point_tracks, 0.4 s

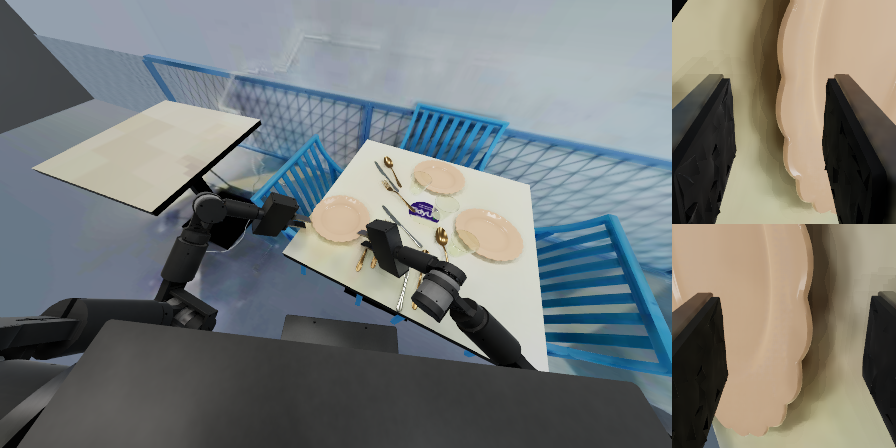R 95 49 647, -46 -17 87, 35 86 36, 37. L -115 -6 687, 72 16 67, 61 -60 -51, 24. Base. Head 6 54. Camera 603, 0 -57 -82
0: (388.1, 248.1, 0.542)
1: (361.1, 231.2, 0.637)
2: (366.1, 244.9, 0.657)
10: (273.4, 216.2, 0.606)
11: (307.8, 218.5, 0.675)
12: (301.4, 225.9, 0.698)
base: (0.000, 0.000, 0.000)
head: (0.100, 0.950)

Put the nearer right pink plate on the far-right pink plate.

0: (408.3, 241.5, 0.487)
1: (375.5, 224.1, 0.581)
2: (380.3, 239.0, 0.602)
10: (273.5, 216.2, 0.606)
11: (307.8, 218.5, 0.675)
12: (301.4, 226.0, 0.698)
head: (0.100, 0.947)
